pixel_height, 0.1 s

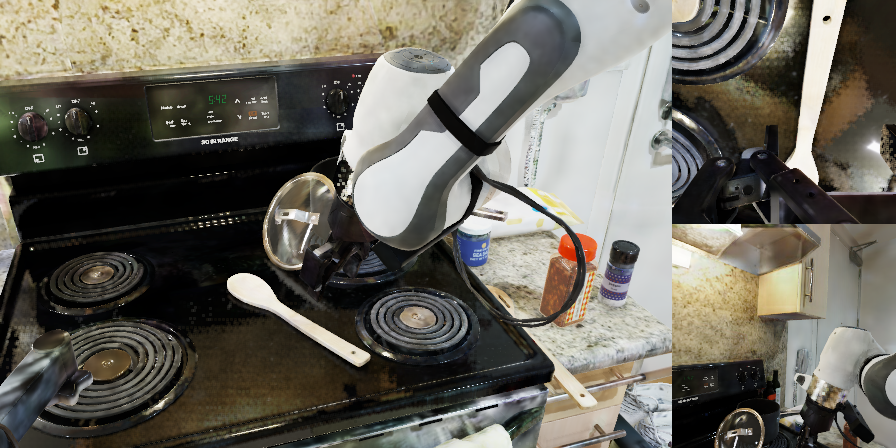R -4 478 698, -25 94 23, -66 1 -75, 69. Camera 574, 0 48 87, 100 0 0

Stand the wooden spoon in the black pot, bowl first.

R330277103501505504501
